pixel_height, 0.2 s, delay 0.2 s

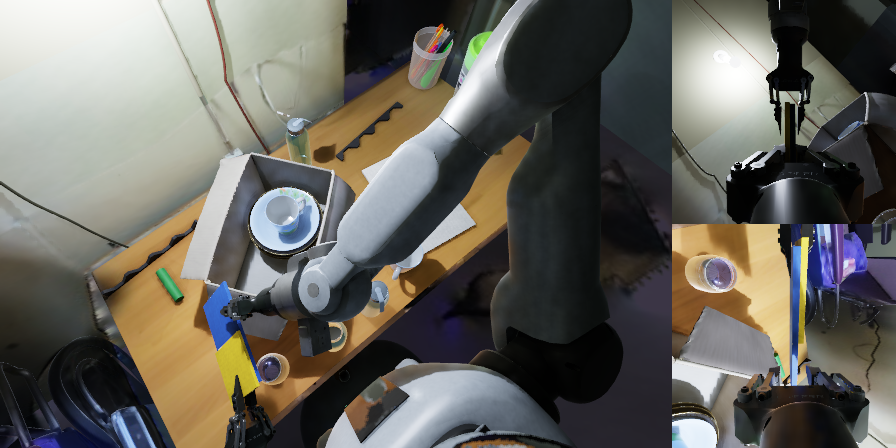R -200 683 108, -70 72 0, -69 -67 -29, 33. L -174 704 -14, -21 -20 96, 68 67 29, 13. Camera 963, 0 92 39, 100 0 0

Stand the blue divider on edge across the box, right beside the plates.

R231311278500500500499 L241380260500500500487
